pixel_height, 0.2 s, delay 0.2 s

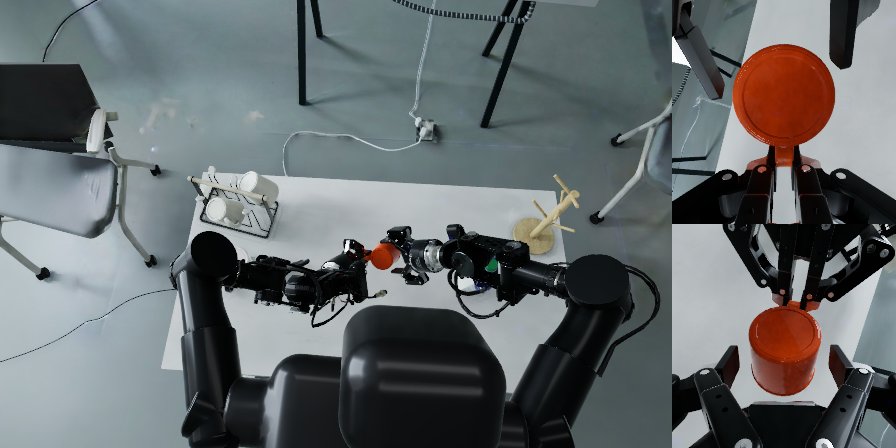R 125 1050 393, -55 78 30, -35 -54 77, 79. L 73 1084 407, 53 64 56, 12 59 -80, 13. Camera 1222, -1 91 42, 100 1 0

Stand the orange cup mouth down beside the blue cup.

R404257207503519515501 L353261123476473500487
